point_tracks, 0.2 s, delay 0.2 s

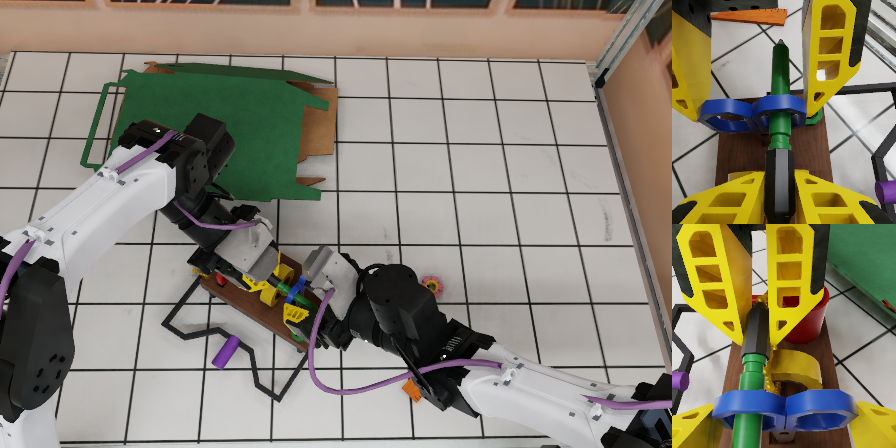R -41 88 775, -77 -26 58, 53 -77 35, 60. L -94 69 773, 60 64 49, -56 77 -31, 14. Camera 859, 5 -44 -90
0: (378.5, 321.4, 0.705)
1: (289.2, 314.3, 0.760)
2: (321.9, 265.7, 0.789)
10: (202.2, 217.9, 0.715)
11: (258.1, 285.3, 0.768)
12: (273.2, 265.4, 0.779)

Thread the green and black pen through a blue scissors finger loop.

0: (377.9, 324.3, 0.713)
1: (292.1, 313.3, 0.771)
2: (319.3, 272.5, 0.795)
10: (203.1, 220.8, 0.723)
11: (261.1, 282.8, 0.780)
12: (269.9, 271.1, 0.786)
